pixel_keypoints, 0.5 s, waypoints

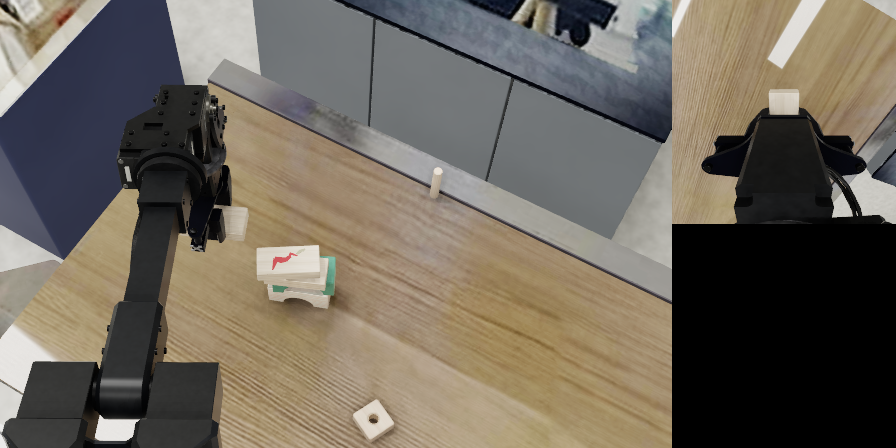R -108 -7 821, 0 49 87, 11 -87 49, 27. Camera 841, 0 -50 -87

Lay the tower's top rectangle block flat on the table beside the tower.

R358426569372556564379498558
